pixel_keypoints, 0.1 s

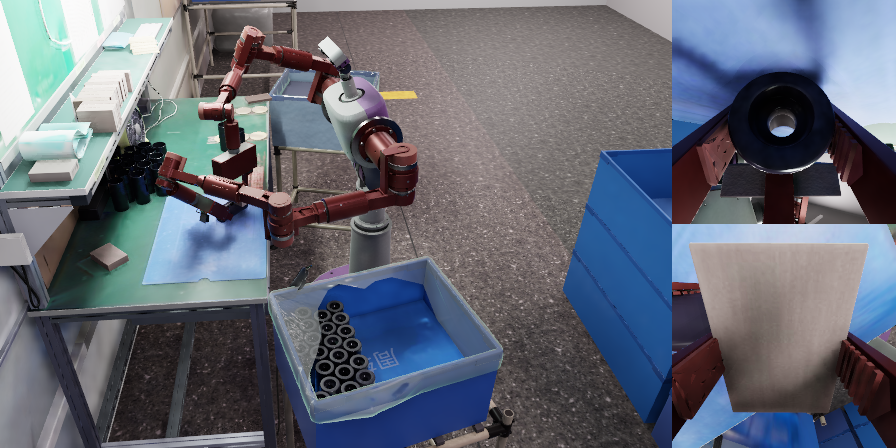R -331 -104 2004, 0 83 57, 59 -46 67, 61. L -378 -35 1979, 41 27 87, -81 -34 48, 50. Base. Camera 1119, 0 -83 -56

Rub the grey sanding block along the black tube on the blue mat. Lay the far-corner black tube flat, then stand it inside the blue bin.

R397410496394463498407451493 L367468500383480498394489502 B500500500
